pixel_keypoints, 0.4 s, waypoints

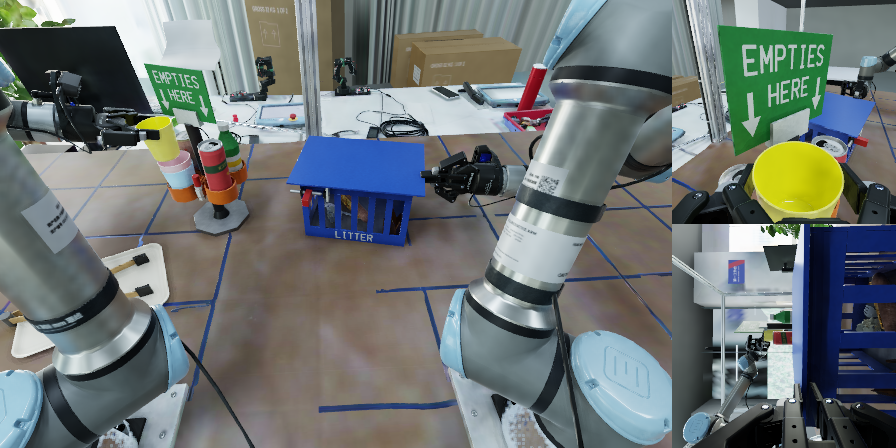R 207 -111 789, -100 -5 8, 2 73 68, 13. L -400 -217 750, 87 -8 48, 43 59 -68, 75. Camera 651, -2 -73 -68

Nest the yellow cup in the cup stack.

R639433500588423503586437497 L267360519332372537330357499
